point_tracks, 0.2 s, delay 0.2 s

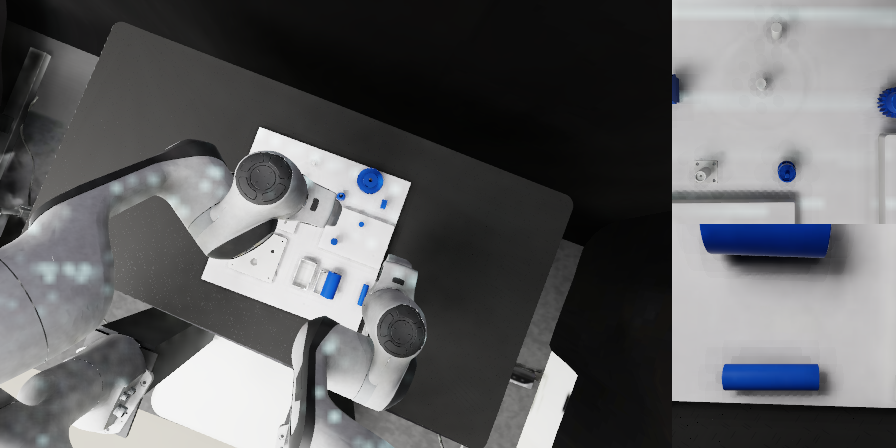R 91 162 813, 0 5 100, 33 -94 5, 78. L -87 -46 764, 1 4 100, 93 35 -3, 38. Camera 910, 0 -5 -100
0: (386.3, 310.7, 0.693)
1: (371.5, 322.8, 0.811)
2: (386.3, 278.7, 0.815)
10: (283.2, 193.6, 0.645)
11: (305.9, 206.0, 0.764)
12: (278.9, 195.8, 0.765)

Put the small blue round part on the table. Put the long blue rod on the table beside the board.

0: (385.6, 308.3, 0.699)
1: (371.6, 320.9, 0.817)
2: (385.7, 276.9, 0.821)
10: (321.7, 187.8, 0.686)
11: (337.1, 200.7, 0.805)
12: (311.3, 191.2, 0.806)
